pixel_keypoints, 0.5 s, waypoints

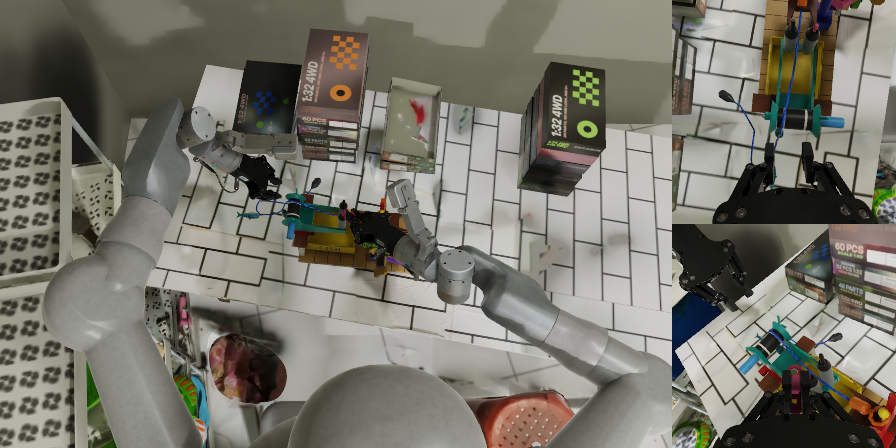R 35 -16 1111, -67 -43 61, 74 -44 50, 7. L -126 -74 1137, 50 33 80, 0 93 -38, 25. Camera 1236, 2 -38 -93

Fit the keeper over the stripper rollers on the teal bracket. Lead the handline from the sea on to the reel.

R532513494495480514503474508 L402410500438463499439429501
